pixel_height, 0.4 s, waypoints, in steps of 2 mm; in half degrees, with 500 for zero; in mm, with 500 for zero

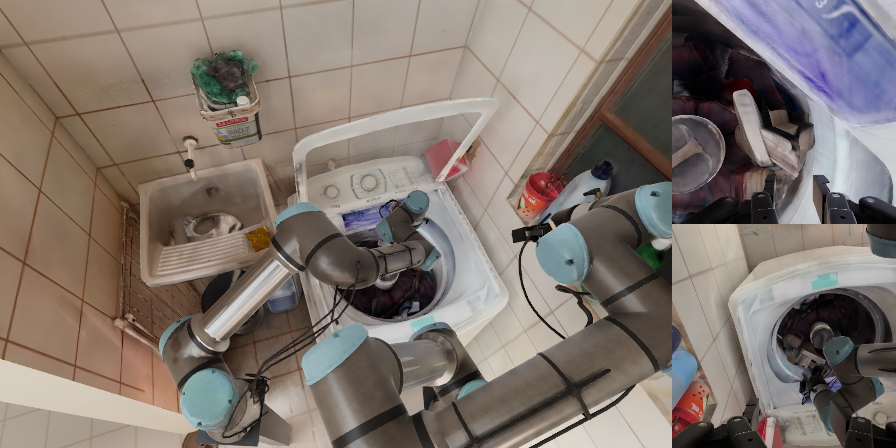R 426 652 412, -5 90 43, -99 -1 -11, 62. L 287 1179 766, 9 96 25, 57 -26 78, 34. Camera 1737, 0 83 56, 100 0 0

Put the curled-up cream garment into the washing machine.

R530236542500500500501 L388212361501460492501
